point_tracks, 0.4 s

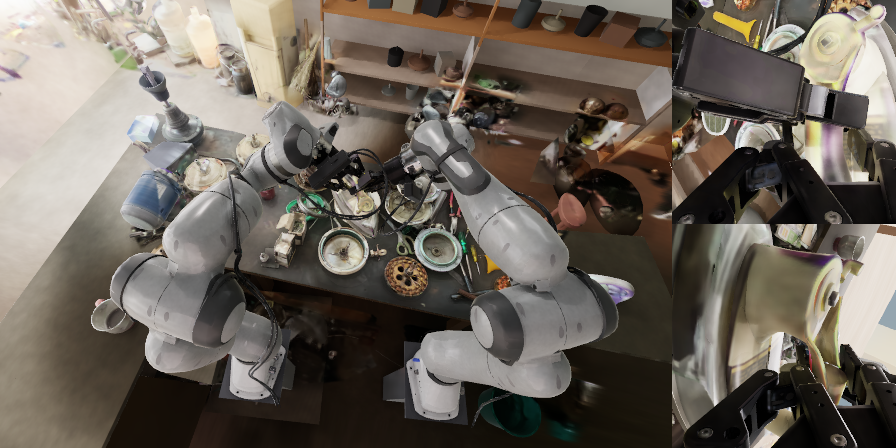R 60 -99 951, -82 38 43, -49 -8 -87, 29. L 65 -120 959, 64 45 63, -75 55 37, 46. Camera 1180, 2 -50 -87
0: (390.9, 173.7, 0.900)
1: (359.1, 192.8, 0.973)
2: (352.0, 190.1, 0.930)
10: (331.9, 162.7, 0.884)
11: (348.9, 191.3, 0.972)
12: (365.5, 178.6, 0.947)

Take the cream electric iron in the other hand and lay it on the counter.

0: (391.1, 173.9, 0.900)
1: (357.3, 192.2, 0.961)
2: (354.4, 191.1, 0.943)
10: (330.9, 162.3, 0.881)
11: (348.0, 191.0, 0.969)
12: (364.7, 178.3, 0.944)
